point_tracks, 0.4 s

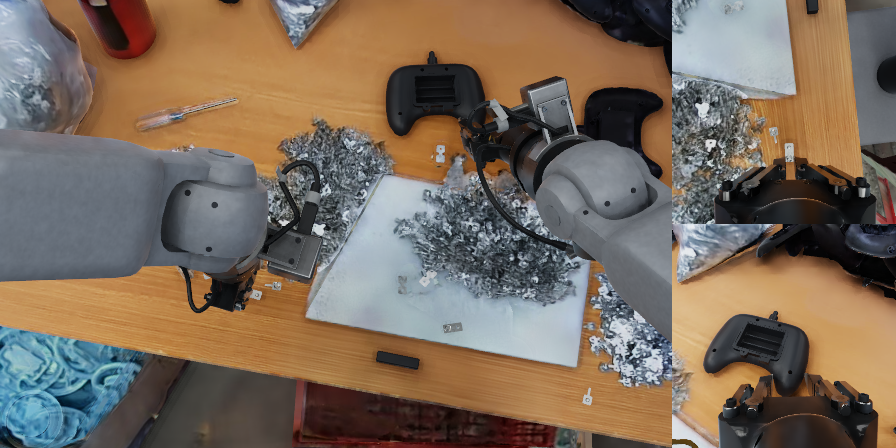R 170 -130 1116, -24 -34 91, 93 -35 11, 35. L -102 75 1045, 1 30 95, -27 92 -29, 8. Camera 1038, 0 -30 -95
0: (516.9, 142.5, 1.007)
1: (455.1, 124.7, 1.113)
2: (496.7, 109.5, 1.119)
10: (234.3, 262.3, 0.931)
11: (242.6, 301.4, 1.041)
12: (249.9, 278.4, 1.049)

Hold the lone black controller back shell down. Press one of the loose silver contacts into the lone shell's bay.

0: (517.0, 142.3, 1.007)
1: (457.4, 123.9, 1.114)
2: (494.4, 110.3, 1.119)
10: (233.0, 261.1, 0.931)
11: (248.4, 298.1, 1.042)
12: (241.1, 279.2, 1.049)
